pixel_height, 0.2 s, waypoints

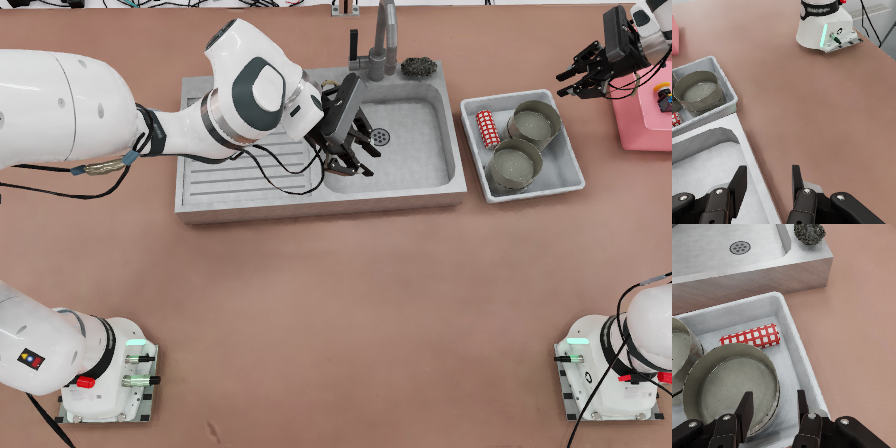R 529 883 695, -60 79 10, 14 -2 99, 41. L 60 769 425, 67 71 -22, -37 6 -93, 41. Camera 1037, -1 93 36, 100 1 0

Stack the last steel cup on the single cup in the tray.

R593082216497502498501 L370163268500500500500
